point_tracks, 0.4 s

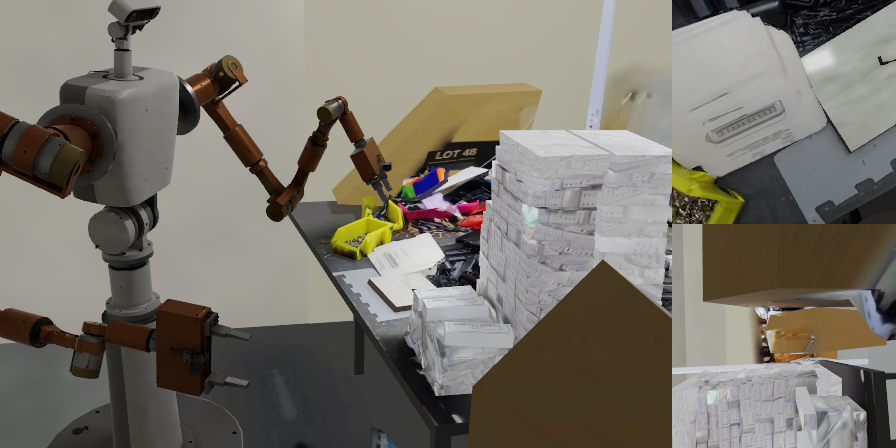R -162 235 1237, 96 17 -21, -8 93 36, 84. L 143 -93 2070, 47 86 21, -21 34 -92, 84. Base. Camera 876, 0 -94 -34
0: (177.7, 346.3, 1.263)
1: (242.7, 334.1, 1.218)
2: (240.5, 386.2, 1.255)
10: (366.3, 155.3, 2.045)
11: (383.0, 197.3, 2.022)
12: (388.3, 186.5, 2.117)
base: (0.000, 0.000, 0.000)

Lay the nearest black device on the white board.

0: (177.6, 346.4, 1.263)
1: (242.6, 334.3, 1.218)
2: (240.4, 386.3, 1.255)
10: (366.3, 155.3, 2.045)
11: (383.0, 197.2, 2.022)
12: (388.3, 186.5, 2.117)
base: (0.019, -0.005, -0.038)
